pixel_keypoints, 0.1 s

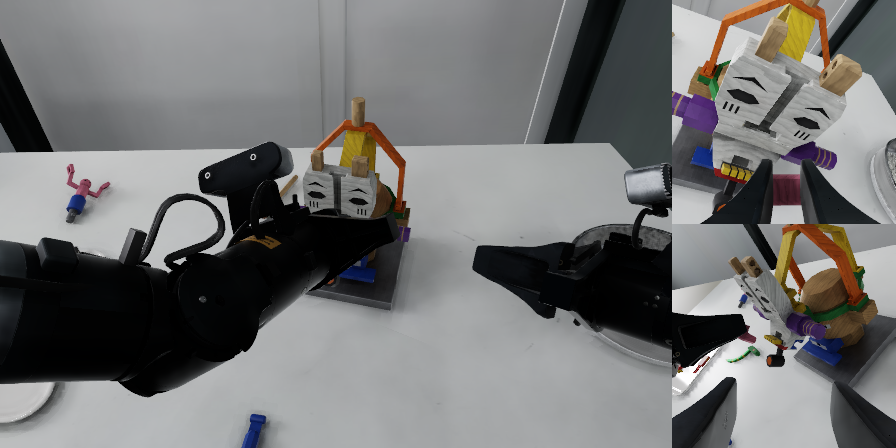R 146 31 392, -69 -20 69, 70 6 71, 49. L 0 6 452, 39 -22 89, 86 -25 -44, 15. Camera 470, -1 -76 -65

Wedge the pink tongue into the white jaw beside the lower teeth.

R839621500651553496688554504 L442589521504509525485511507
